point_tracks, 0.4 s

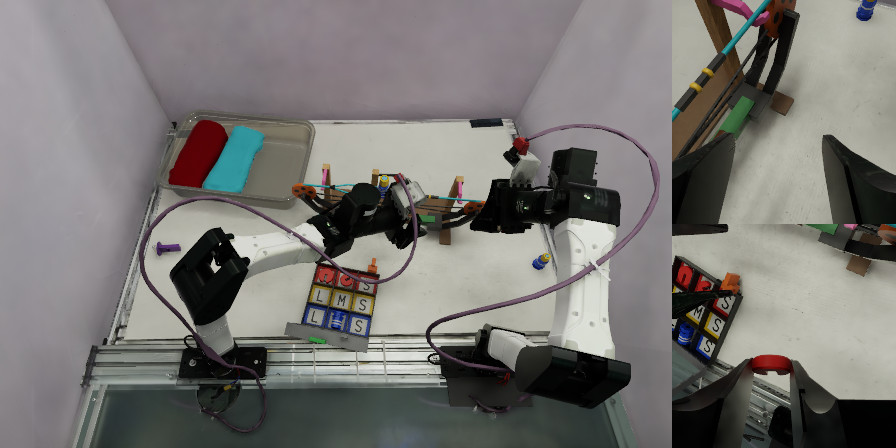R 300 -4 787, -44 -8 89, 90 -2 44, 25. L 184 -10 875, 91 -18 38, 36 80 -47, 59. Camera 944, -2 -50 -86
0: (533.8, 227.4, 0.680)
1: (473.1, 222.4, 0.777)
2: (488.9, 222.0, 0.797)
10: (370.7, 229.4, 0.829)
11: (424.4, 233.5, 0.856)
12: (408.4, 206.0, 0.893)

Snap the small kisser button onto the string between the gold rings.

0: (529.6, 190.5, 0.690)
1: (466.0, 192.3, 0.774)
2: (470.3, 186.7, 0.783)
10: (370.7, 229.5, 0.828)
11: (424.5, 233.7, 0.855)
12: (408.2, 205.8, 0.893)
